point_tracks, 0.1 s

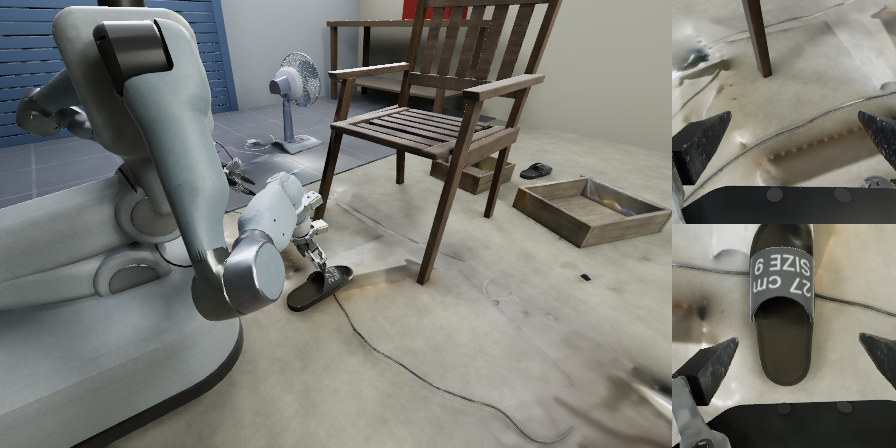R -69 130 972, 21 72 66, 65 40 -64, 101. L -323 -138 1227, 77 39 51, 27 52 -81, 101. Camera 783, 0 -84 -54
0: (303.9, 238.9, 0.893)
1: (303.3, 255.9, 1.011)
2: (326.4, 274.5, 0.933)
10: (227.7, 175.8, 1.166)
11: (256.9, 196.5, 1.178)
12: (255.1, 183.6, 1.277)

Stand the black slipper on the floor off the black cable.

0: (304.2, 238.7, 0.901)
1: (302.8, 256.2, 1.018)
2: (325.7, 274.6, 0.940)
